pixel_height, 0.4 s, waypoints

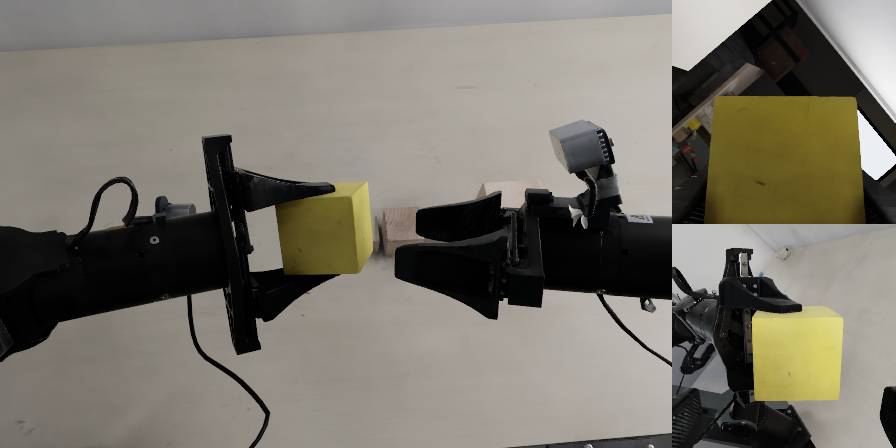R 65 371 176, -97 19 17, 26 71 65, 99. L -15 382 190, 93 21 30, -9 -66 75, 59. Camera 705, 0 89 45, 100 0 0

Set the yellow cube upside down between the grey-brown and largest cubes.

R342230319501499502501 L318232324500501500459
